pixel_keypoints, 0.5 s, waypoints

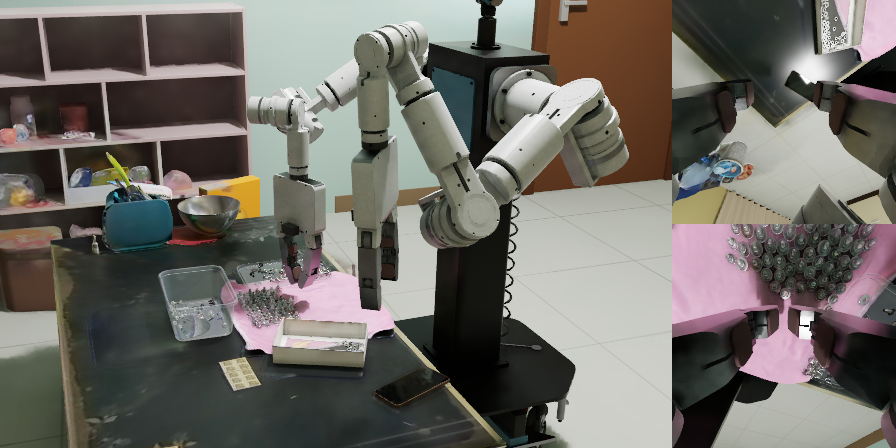R -91 152 2040, 0 94 34, -67 -25 70, 24. L 83 123 1488, 5 92 39, 36 -38 85, 102. Camera 887, 0 -94 -34

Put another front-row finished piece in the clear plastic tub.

R460545504468614503456605505 L543511502555577502535621502
